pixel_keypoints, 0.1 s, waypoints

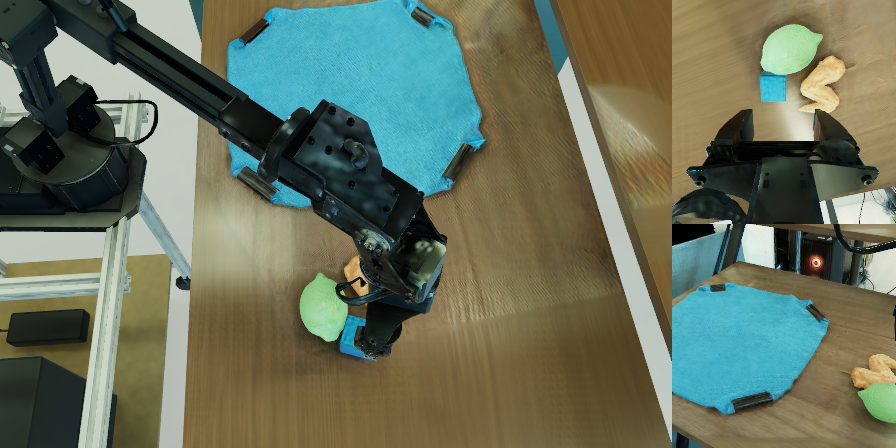R 40 70 470, 5 46 88, 27 -86 43, 56. Camera 530, -1 -45 -89

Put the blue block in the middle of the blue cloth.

R549555516528702516550578514
